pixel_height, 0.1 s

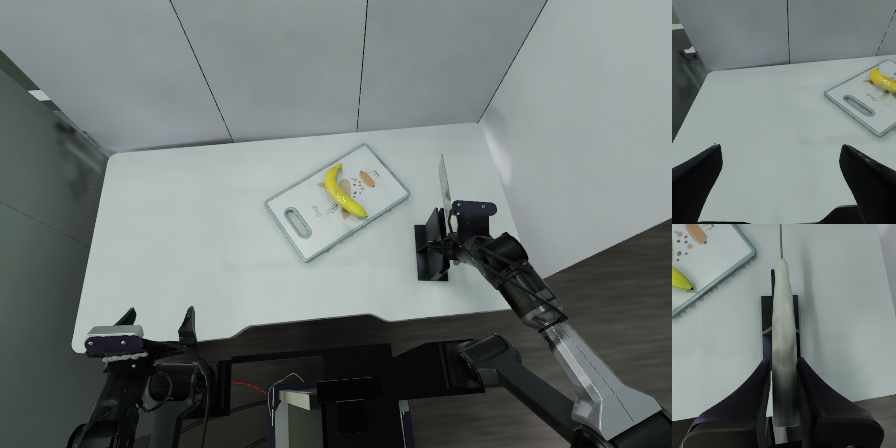R 248 694 256, 4 90 43, 100 -2 -5, 19. L -331 644 101, -9 48 87, 99 10 5, 99. Camera 895, -1 92 40, 100 1 0

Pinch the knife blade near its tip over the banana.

R456243208502498501481
